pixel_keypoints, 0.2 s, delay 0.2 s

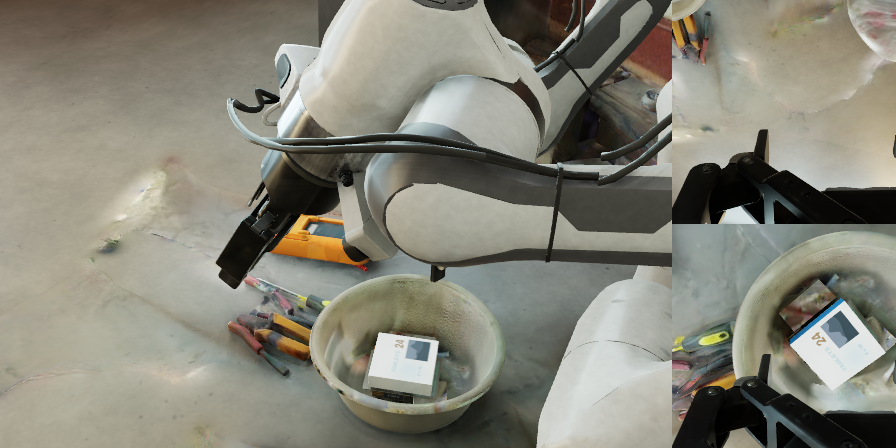R 109 54 1163, 1 81 59, 60 47 -65, 88. L -79 30 811, -42 57 71, -47 53 -70, 88. Camera 896, 0 -82 -58

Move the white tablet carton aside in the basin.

R576455497546537495600594496
